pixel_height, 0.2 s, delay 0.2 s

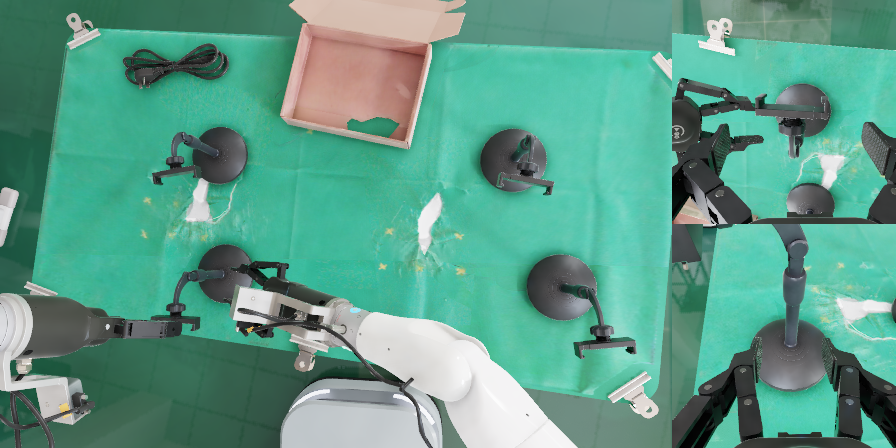R -330 851 -44, -84 51 19, 21 0 98, 50. L -402 711 -98, 14 98 -12, -99 14 3, 99. Camera 969, -18 98 7, 98 18 0

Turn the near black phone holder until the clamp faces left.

R233285119500500500501 L154326255500500500501
